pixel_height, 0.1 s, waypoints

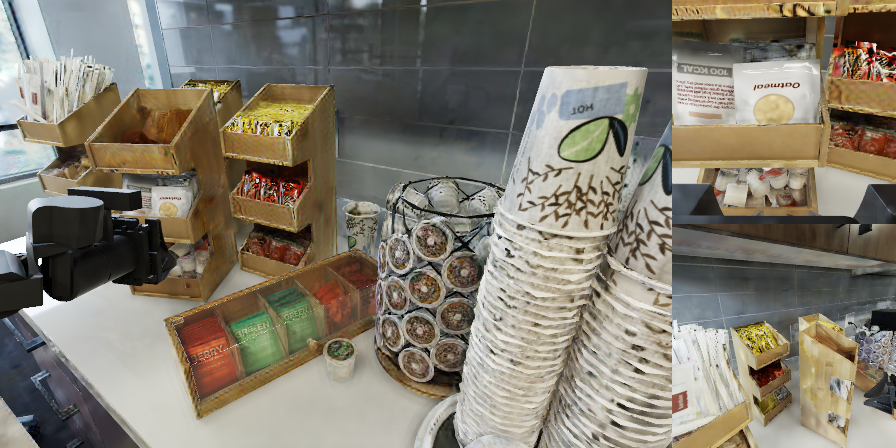R -308 324 536, 15 22 96, 99 3 -15, 38. Camera 440, -1 43 90, 100 2 0

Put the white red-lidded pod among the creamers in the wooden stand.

R161261120501500498501
